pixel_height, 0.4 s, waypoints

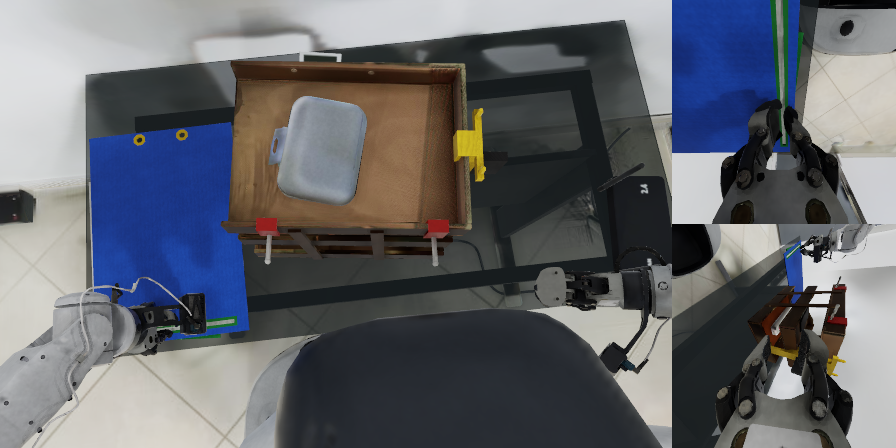R 325 832 65, -92 39 2, -39 -91 14, 39. L -320 999 9, 17 99 3, 12 1 -99, 3. Camera 1056, 0 98 20, 100 0 0

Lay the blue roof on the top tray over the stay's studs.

R541291224500500500501 L170329026499499499497
